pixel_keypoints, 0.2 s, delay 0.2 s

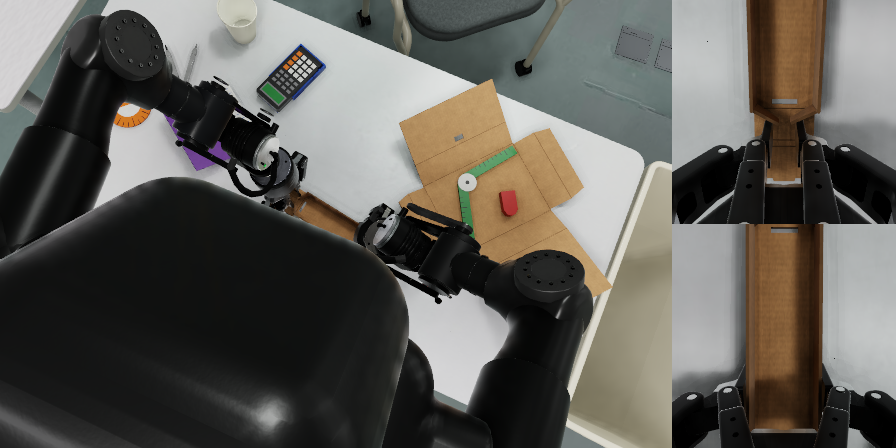R 38 29 1044, -24 1 97, 53 -84 14, 55. L -86 -51 1041, 13 25 96, -52 84 -15, 22. Camera 1047, 0 -16 -99

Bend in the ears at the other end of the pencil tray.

R538523500510543501528501499 L441429492449476492463444493
